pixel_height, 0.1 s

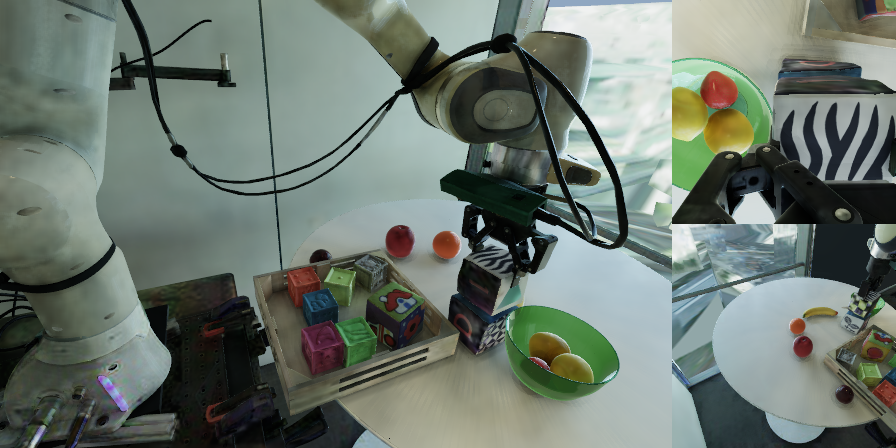R 272 329 449, 1 100 -2, -52 2 86, 69. Camera 480, 1 48 88, 100 -2 0

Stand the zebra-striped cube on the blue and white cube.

R493272146502503501460
